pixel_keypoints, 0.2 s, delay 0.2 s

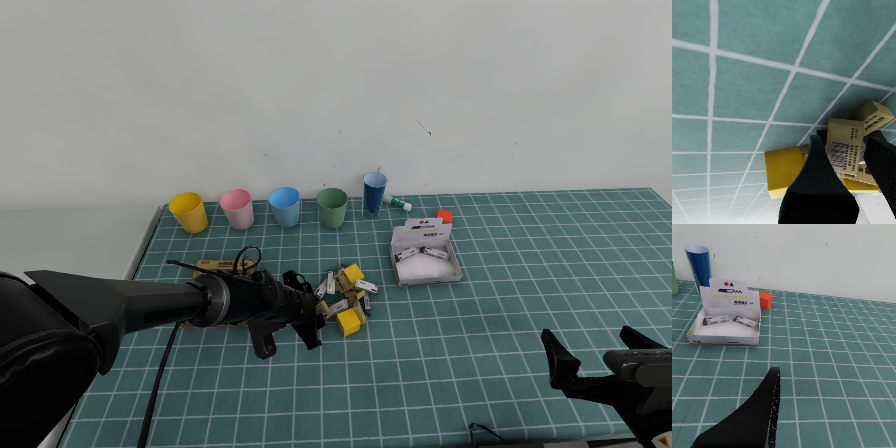R 360 162 429, 7 -47 88, 99 -8 -12, 100. L -40 175 610, 34 32 88, -38 -81 44, 37. Camera 603, 1 -66 -75

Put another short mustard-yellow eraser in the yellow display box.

R826803500 L453622502476612500485647505
